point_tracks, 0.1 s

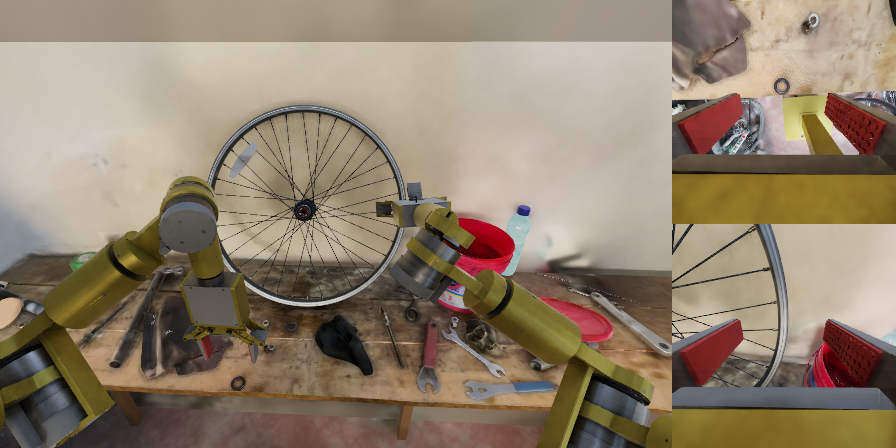R 167 -48 758, 5 -16 99, 100 -7 -6, 83. L -204 262 629, 0 86 51, 100 4 -8, 83. Base. Camera 641, 0 -86 -52
0: (416.3, 209.6, 0.640)
1: (384.5, 205.5, 0.762)
2: (428.4, 202.1, 0.755)
10: (220.8, 313.6, 0.567)
11: (257.8, 359.2, 0.625)
12: (206.9, 355.2, 0.633)
base: (0.000, 0.000, 0.000)

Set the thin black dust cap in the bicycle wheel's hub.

0: (415.4, 209.5, 0.642)
1: (385.6, 205.3, 0.764)
2: (425.8, 202.1, 0.758)
10: (222.0, 314.9, 0.567)
11: (257.4, 360.0, 0.625)
12: (210.5, 356.2, 0.633)
